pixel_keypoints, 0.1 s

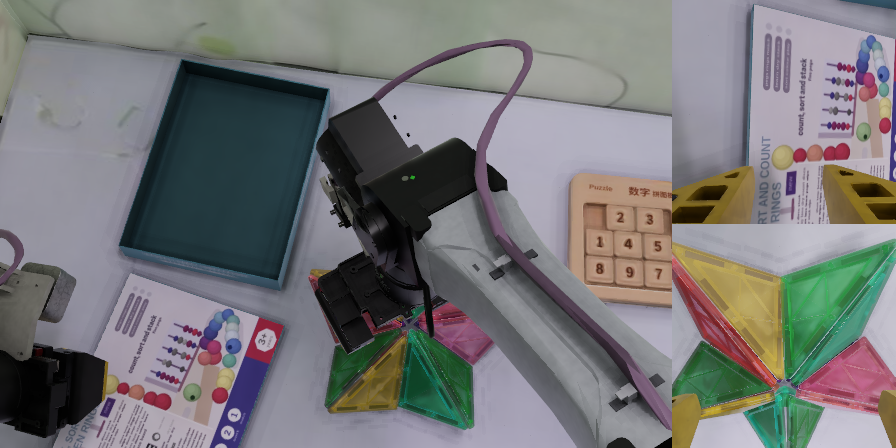R 62 65 757, 2 32 95, 88 -45 14, 92. L -232 131 756, 42 1 91, 90 10 -41, 35. Camera 817, 0 -35 -94

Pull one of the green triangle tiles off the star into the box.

R572551517506660509615571515 L140752500265724501222711499
